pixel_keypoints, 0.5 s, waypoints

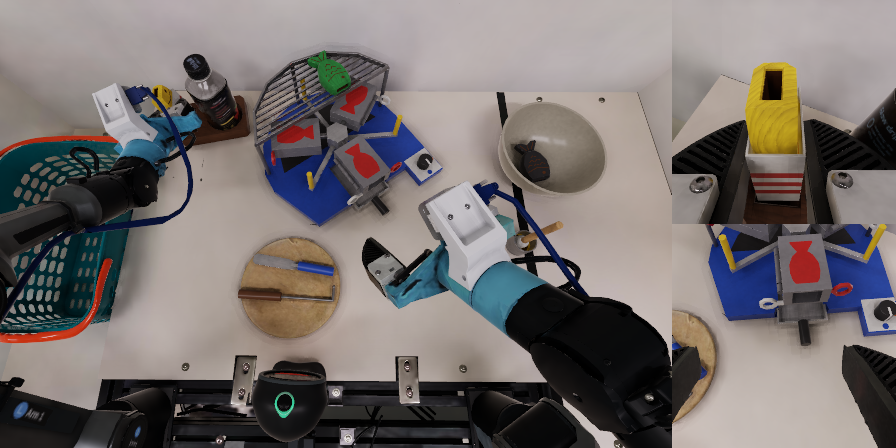R 97 7 432, -37 -36 86, 85 -50 15, 92. L -321 -224 615, -8 -73 68, 94 -28 -19, 30. Camera 588, 0 -30 -95

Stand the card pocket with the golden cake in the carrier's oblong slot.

R633571502535540500603478503 L328390526353334525334343517
